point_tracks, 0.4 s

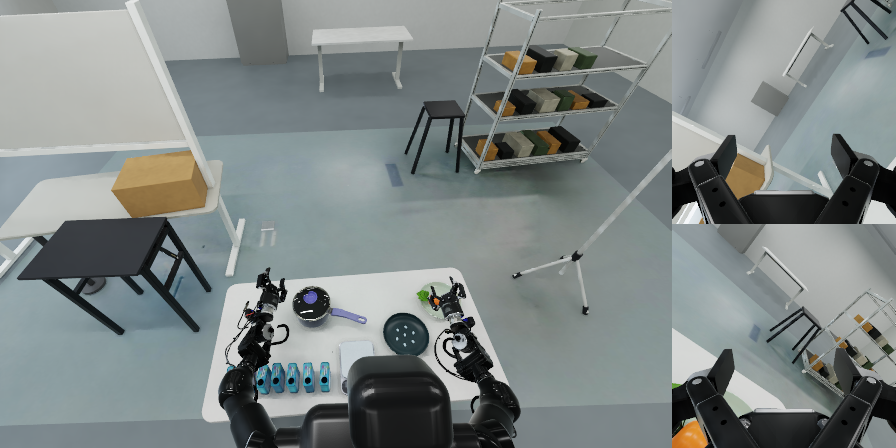R 447 245 1251, -7 -71 70, 71 -53 -47, 88. L -256 210 1253, 6 -72 69, 56 60 57, 88. Camera 1296, -3 -69 -73
0: (450.7, 307.4, 1.167)
1: (430.3, 287.1, 1.276)
2: (452.5, 276.1, 1.226)
10: (269.7, 298.4, 1.170)
11: (284.2, 279.5, 1.284)
12: (267.2, 266.7, 1.222)

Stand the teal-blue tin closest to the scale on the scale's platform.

10: (270.2, 303.8, 1.142)
11: (281.6, 284.8, 1.254)
12: (273.0, 274.3, 1.214)
